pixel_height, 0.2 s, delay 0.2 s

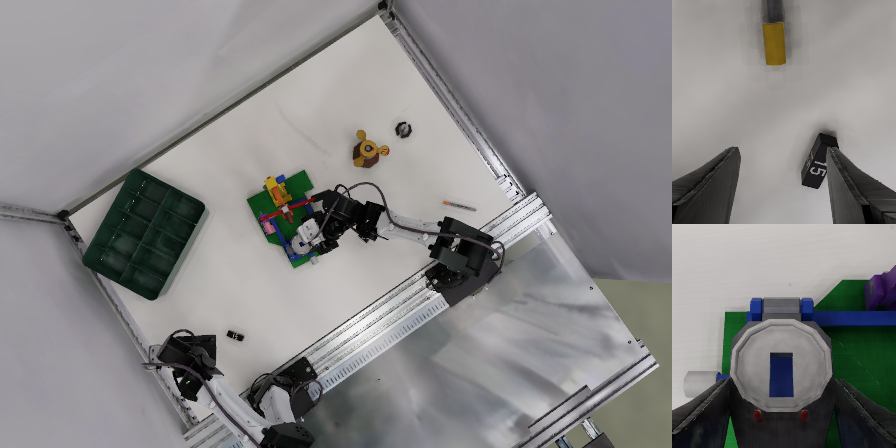R -75 1337 58, -79 46 -41, -46 -1 89, 58. L -347 1338 -236, -35 93 2, 1 -2 100, 47. Camera 1425, 0 100 8, 100 0 0

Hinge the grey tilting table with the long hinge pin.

R308241088500500500459 L200351074498494509501
